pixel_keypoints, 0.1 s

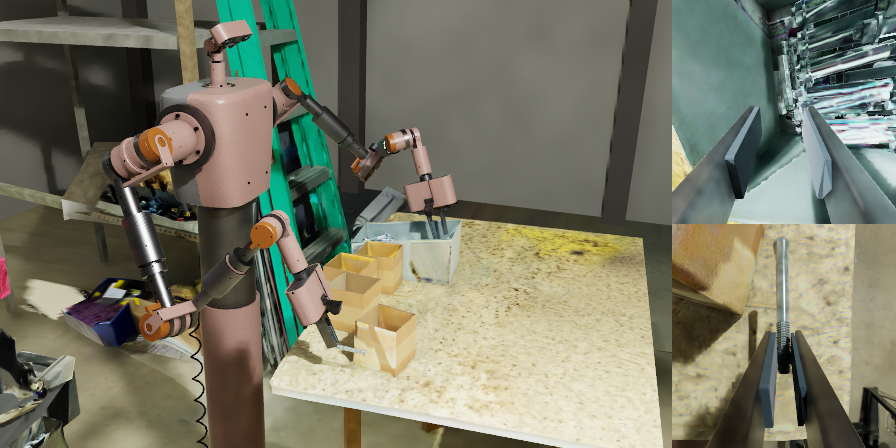R -11 256 1566, 39 90 21, -25 32 -91, 9. L 308 22 2113, 26 96 11, -86 18 48, 28. Camera 862, 0 -94 -34

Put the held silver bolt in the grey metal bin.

R482556481504626481502632485 L594425485592486486605485488
